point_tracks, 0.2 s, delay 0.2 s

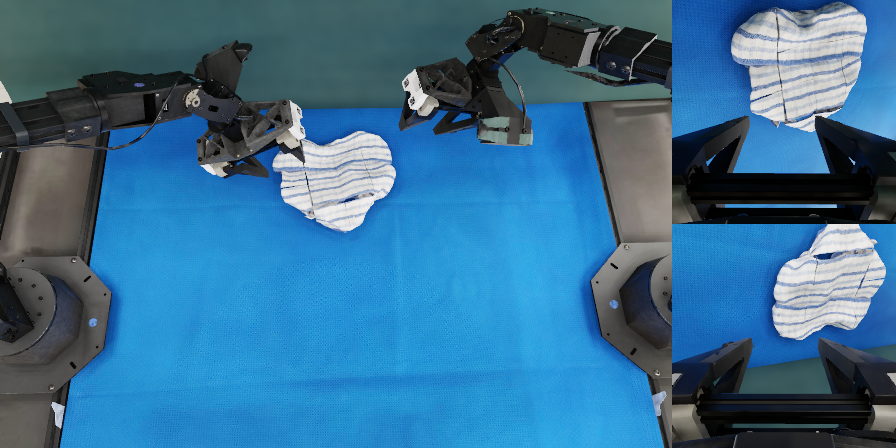R 133 -147 787, -44 43 79, -87 0 -49, 61. L -84 -94 781, 44 28 86, 89 -30 -36, 60. Camera 801, -1 -38 -93
0: (476.7, 73.5, 0.693)
1: (445.5, 128.2, 0.807)
2: (402.7, 123.5, 0.767)
10: (230.6, 125.4, 0.678)
11: (303.0, 151.2, 0.767)
12: (257.4, 169.6, 0.796)

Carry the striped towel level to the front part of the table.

0: (478.4, 68.2, 0.692)
1: (446.7, 122.9, 0.807)
2: (403.8, 117.5, 0.768)
10: (225.3, 116.2, 0.675)
11: (299.2, 139.7, 0.764)
12: (253.8, 160.7, 0.793)
